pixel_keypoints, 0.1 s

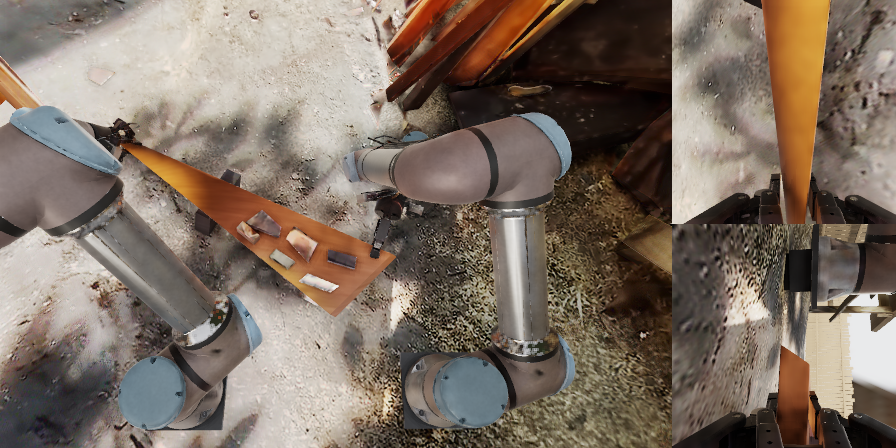R 101 81 1044, -33 92 -23, 0 -24 -97, 30. L -574 -217 1115, 21 -5 98, -50 86 15, 27. Camera 1076, 5 -37 -93

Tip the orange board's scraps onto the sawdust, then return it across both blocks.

R551483499537546482538543510 L265374495297389493300379497
